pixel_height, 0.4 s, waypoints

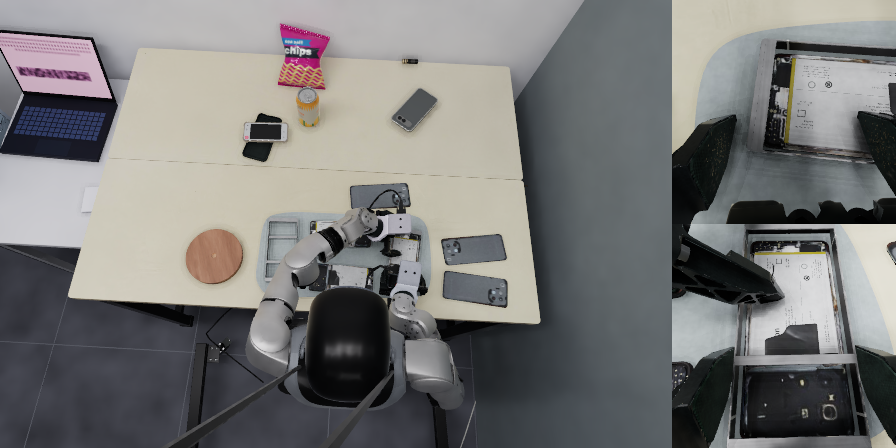R 181 984 229, 14 65 75, 98 -1 -17, 76. L 177 985 322, 67 74 -1, -4 2 -100, 81. Camera 1009, 1 94 34, 100 -1 0

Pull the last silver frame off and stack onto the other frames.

R399270040500477500486 L394236059499501498501
